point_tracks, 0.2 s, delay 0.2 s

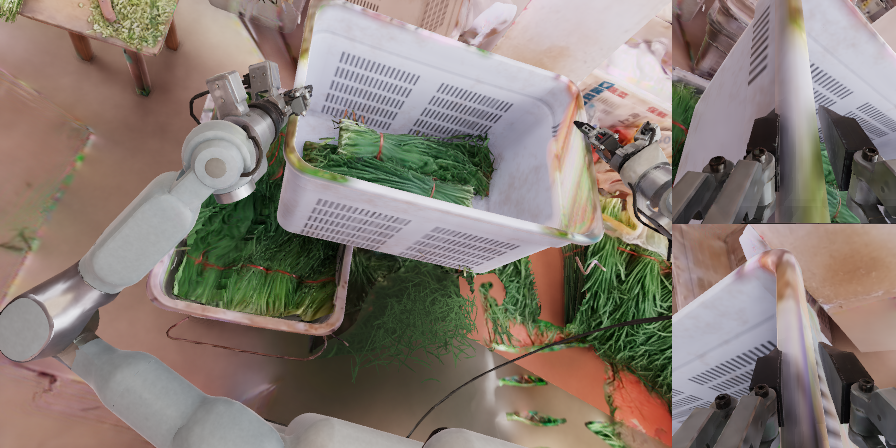R 544 -216 968, -28 -64 72, 67 40 62, 25. L -60 -249 804, 32 -54 78, 90 -8 -43, 25. Camera 1411, 23 -36 -91
0: (619.7, 155.4, 0.882)
1: (576.4, 121.6, 0.955)
2: (582.9, 132.4, 0.982)
10: (275.9, 111.6, 0.711)
11: (314.4, 87.0, 0.794)
12: (293.5, 92.2, 0.813)

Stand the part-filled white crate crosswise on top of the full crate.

0: (604.5, 135.3, 0.852)
1: (562.9, 101.8, 0.924)
2: (565.6, 106.8, 0.937)
10: (244.8, 102.9, 0.686)
11: (281.3, 76.8, 0.772)
12: (272.0, 79.6, 0.781)
